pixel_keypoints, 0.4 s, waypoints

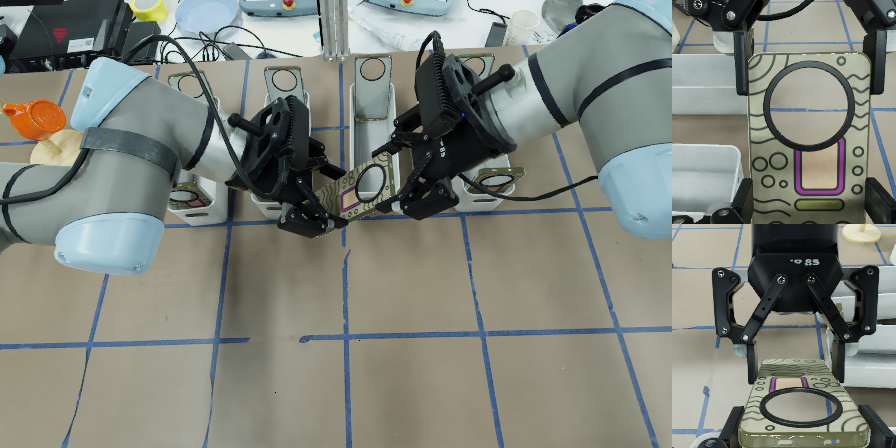R 58 -57 490, -67 32 67, -2 -91 41, 78. L 8 -36 532, 74 27 62, 3 91 -42, 76. Camera 693, -5 -41 -91

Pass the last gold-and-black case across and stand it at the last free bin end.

R622374500544466517541410484 L436420500507514495505417504
